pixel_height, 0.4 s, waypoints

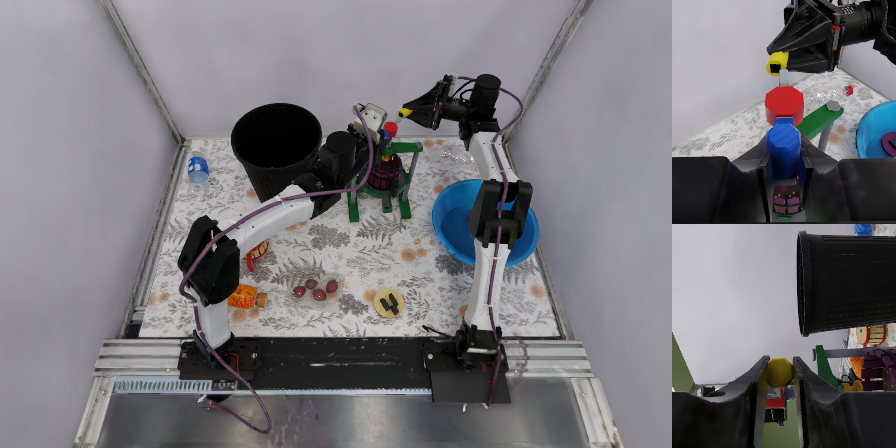R 180 647 732, -95 2 32, 0 100 -6, 21. L 105 631 616, 59 1 81, 81 1 -59, 16. Camera 961, -1 86 51, 100 1 0

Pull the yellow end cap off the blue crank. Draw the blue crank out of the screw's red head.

R410106322502501500479 L382138329500499500484
